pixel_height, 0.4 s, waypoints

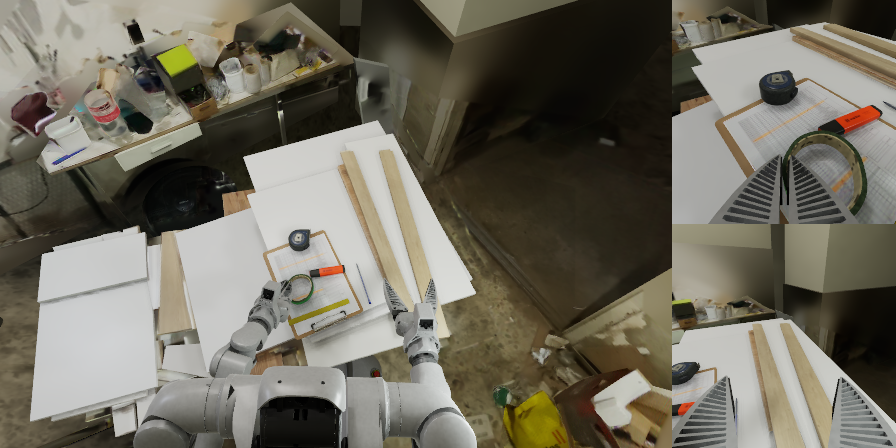R 212 1058 440, -1 34 94, 100 2 1, 119. L -141 1227 502, 21 62 76, 96 0 -27, 6. Camera 1257, 1 86 51, 100 -1 0

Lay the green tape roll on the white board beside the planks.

L289272082509500497494
